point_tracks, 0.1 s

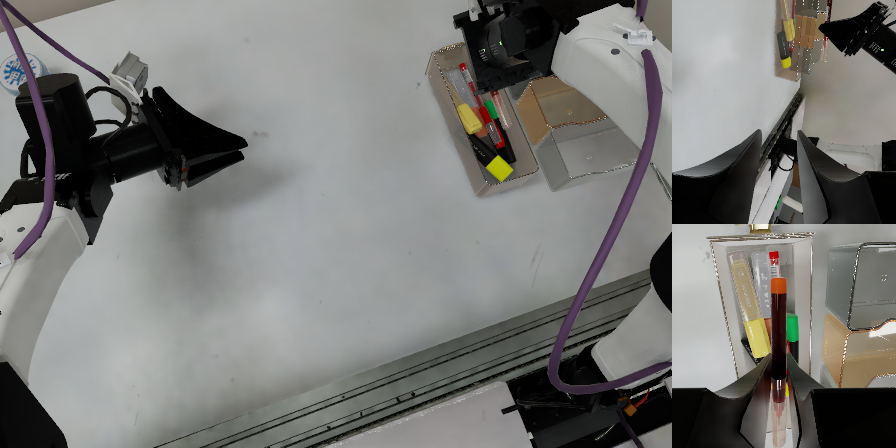R 210 -201 717, 3 -21 98, 95 -30 -9, 11. L -130 -98 653, 80 -39 47, 33 -38 -87, 28. Camera 753, 0 -25 -97
0: (515.2, 71.5, 0.599)
1: (477.3, 81.6, 0.718)
2: (499.0, 74.4, 0.715)
10: (139.7, 179.1, 0.597)
11: (235.5, 136.3, 0.632)
12: (229.6, 155.5, 0.674)

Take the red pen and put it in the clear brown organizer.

0: (518.6, 70.8, 0.596)
1: (485.7, 80.8, 0.714)
2: (500.0, 75.9, 0.712)
10: (137.5, 179.0, 0.591)
11: (234.5, 135.7, 0.625)
12: (228.9, 154.3, 0.666)
